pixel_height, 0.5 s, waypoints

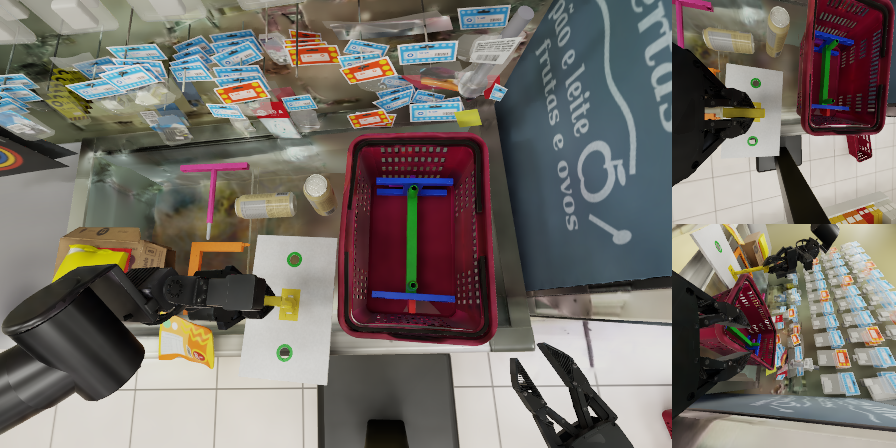R 235 619 -77, -46 13 88, 89 6 45, 47. L -224 655 11, 31 95 -5, -3 -4 -100, 18. Camera 882, -13 96 24, 99 13 0

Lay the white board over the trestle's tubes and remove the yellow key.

R530356263500500500501 L231266390504500500482
